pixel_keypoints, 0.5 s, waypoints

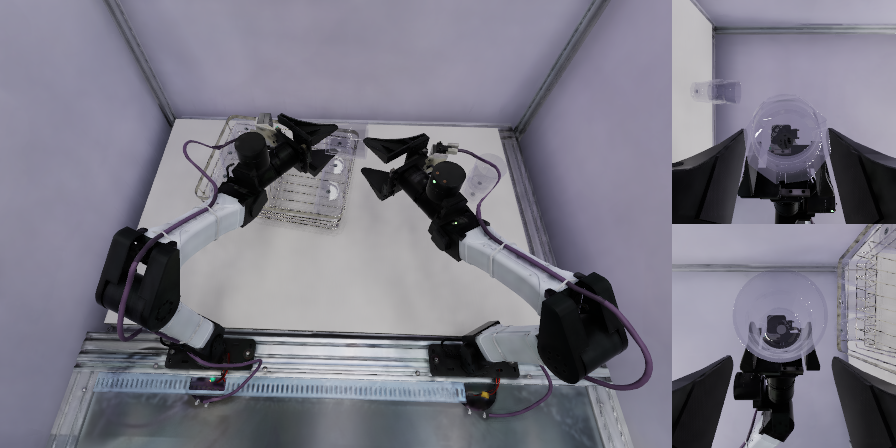R 71 -144 760, -56 -71 43, 0 51 86, 89. L -13 -184 781, 69 -62 37, 1 -51 -86, 68. Camera 889, 1 -50 -87

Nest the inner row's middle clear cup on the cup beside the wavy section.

R559430534528346530523404533 L454421503494357515494392495
